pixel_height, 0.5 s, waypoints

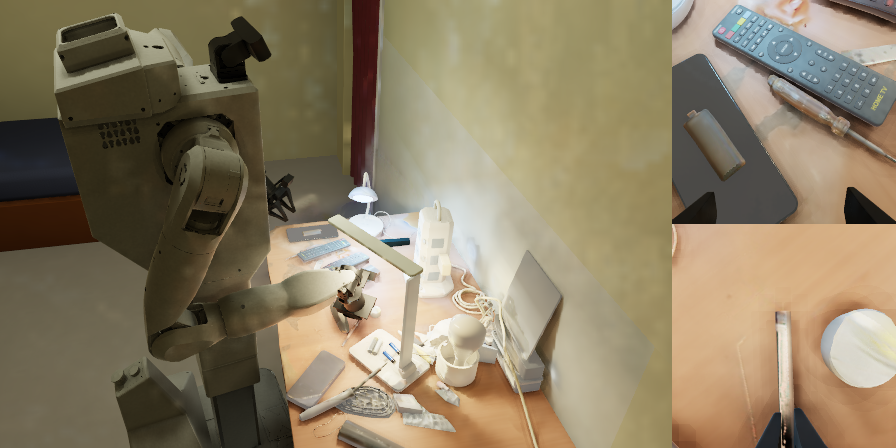R 67 1127 1190, 20 91 37, 88 0 -47, 6. L -154 1031 1565, 64 72 -26, -39 1 -92, 57. Camera 1141, 0 56 83, 100 0 0

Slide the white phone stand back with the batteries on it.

R362316015500483500494 L289214109499500500501
